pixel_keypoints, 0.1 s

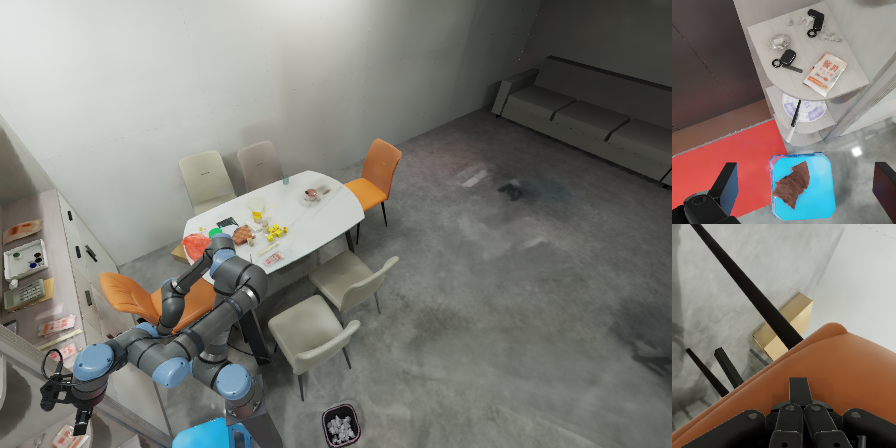R -1297 656 2209, -24 -27 93, -62 -70 -36, 0. L -730 551 927, -47 73 50, -27 -66 70, 88. Camera 1470, 0 -71 -70

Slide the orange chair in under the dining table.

R311654505318640504315637504
